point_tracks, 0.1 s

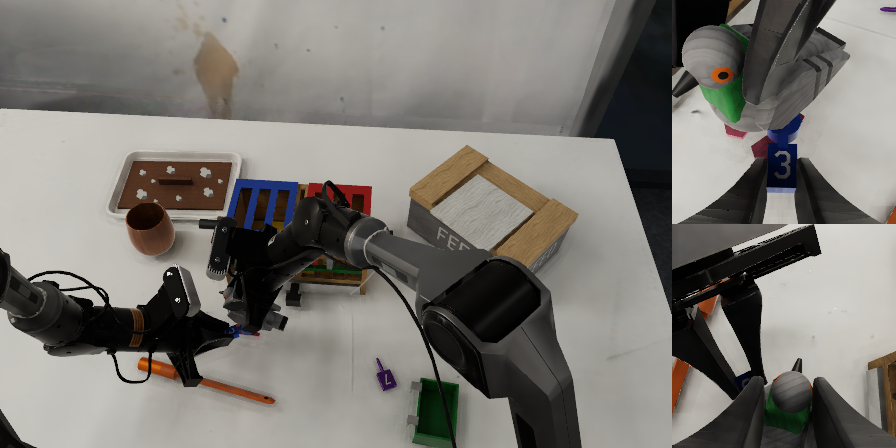R -147 103 842, -60 47 65, 6 -78 62, 25. L -172 164 866, 71 17 69, 39 72 -58, 15. Camera 821, 0 -64 -77
0: (279.5, 259.6, 0.764)
1: (232.2, 308.4, 0.828)
2: (237.4, 281.7, 0.856)
10: (146.3, 330.4, 0.784)
11: (224.4, 343.4, 0.856)
12: (218.0, 324.1, 0.876)

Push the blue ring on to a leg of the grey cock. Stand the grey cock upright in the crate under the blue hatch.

0: (279.5, 259.5, 0.764)
1: (233.7, 300.7, 0.835)
2: (236.0, 288.9, 0.848)
10: (146.4, 330.5, 0.784)
11: (226.7, 349.2, 0.849)
12: (216.6, 318.6, 0.882)
